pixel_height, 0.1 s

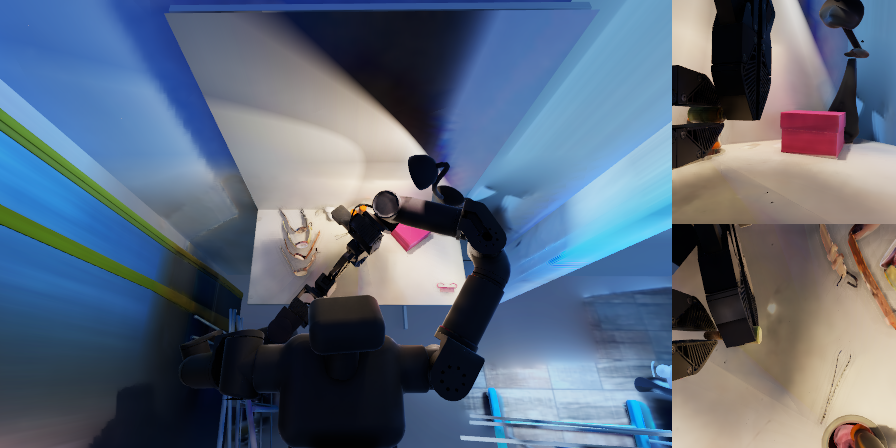R 62 1108 348, -3 100 -7, 77 7 64, 7. L 34 1119 373, 61 6 79, -2 100 -6, 15. Camera 1198, -1 92 40, 100 1 0

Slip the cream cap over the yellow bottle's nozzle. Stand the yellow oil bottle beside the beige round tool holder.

R358261090500500500517 L350255079500500500485
